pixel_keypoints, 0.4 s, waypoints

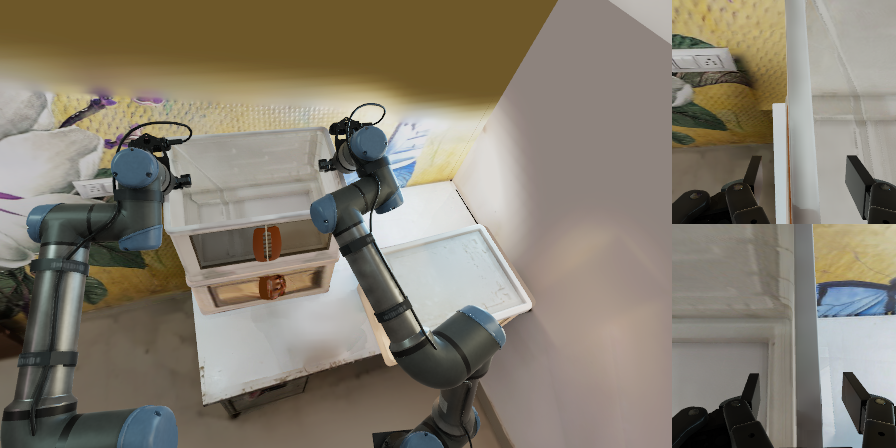R -1 -169 1087, -25 2 97, 96 -15 25, 58. L -449 -99 973, -24 2 97, 96 -14 24, 59. Camera 1342, 13 -57 -81

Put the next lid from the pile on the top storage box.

R520382451495398457518395456 L321413435347422443318427444
